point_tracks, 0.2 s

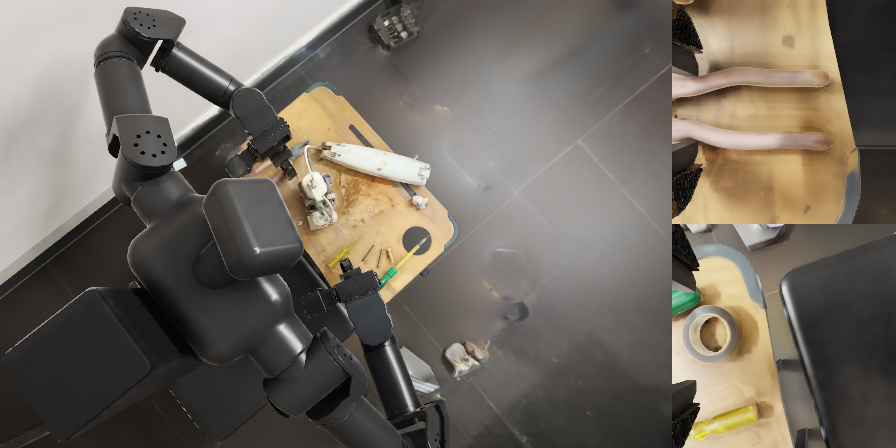R 45 162 1392, 0 12 99, -37 -92 11, 68. L -151 -168 1475, 2 15 99, -61 -78 13, 52. Camera 1460, 0 -12 -99
0: (355.3, 286.2, 1.272)
1: (360.0, 302.3, 1.387)
2: (347.1, 270.5, 1.396)
10: (275.4, 150.6, 1.356)
11: (273.3, 153.1, 1.480)
12: (289.0, 173.0, 1.470)

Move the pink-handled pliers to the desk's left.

0: (356.0, 286.7, 1.271)
1: (360.8, 302.8, 1.386)
2: (348.0, 270.9, 1.396)
10: (275.2, 151.0, 1.358)
11: (271.5, 151.7, 1.483)
12: (290.5, 175.8, 1.471)
